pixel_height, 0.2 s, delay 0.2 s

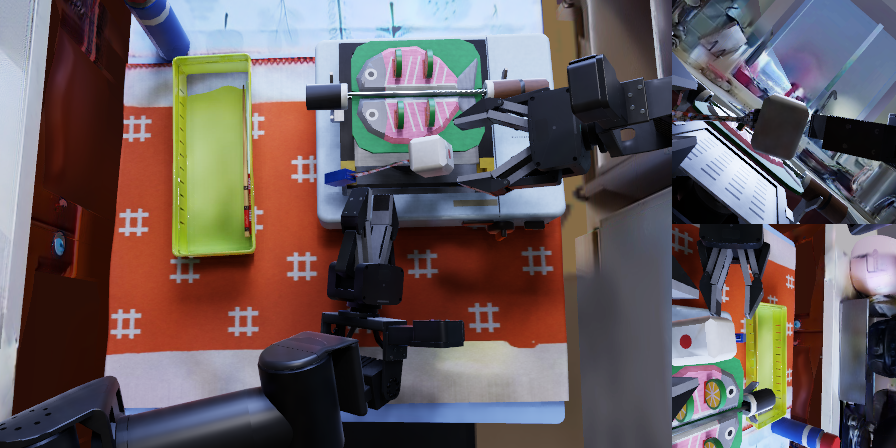R 132 608 195, -85 52 -1, -2 -2 100, 59. L 30 676 154, 8 -9 99, 65 76 2, 36. Camera 843, -2 98 19, 100 2 0

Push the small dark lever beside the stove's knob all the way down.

R492162231514506491447 L347231170491501490501
